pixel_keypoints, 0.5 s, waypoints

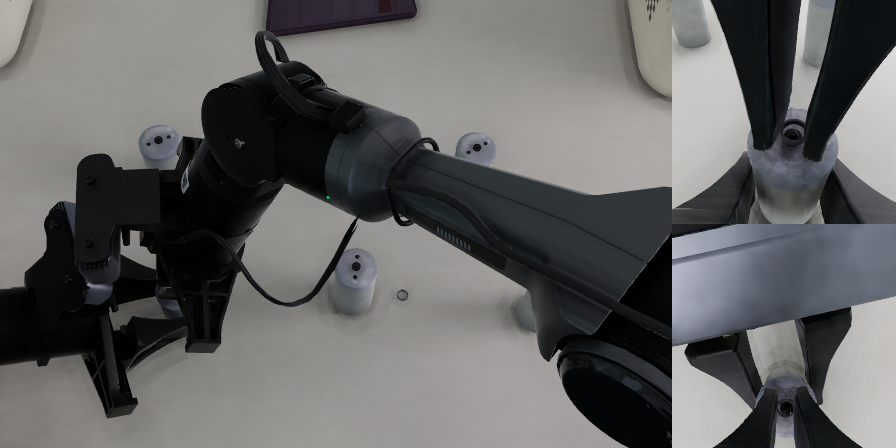R -127 43 665, -40 46 79, -11 -88 46, 12. L -132 68 711, 81 -5 58, 36 83 -43, 35. Camera 701, 3 -46 -89

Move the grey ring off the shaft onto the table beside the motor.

R419454478370590484369542481 L197649501350658503335587498
